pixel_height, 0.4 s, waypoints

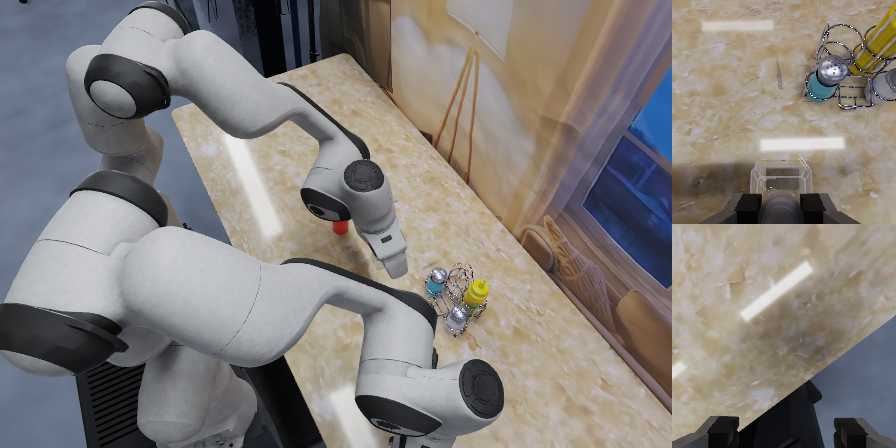R 100 847 177, -26 96 6, -24 0 -97, 52. L 99 899 559, 20 98 7, 37 -1 -93, 20. Camera 1082, -1 82 57, 100 1 0

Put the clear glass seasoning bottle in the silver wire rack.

R399422235500500500501 L432276181501501501491
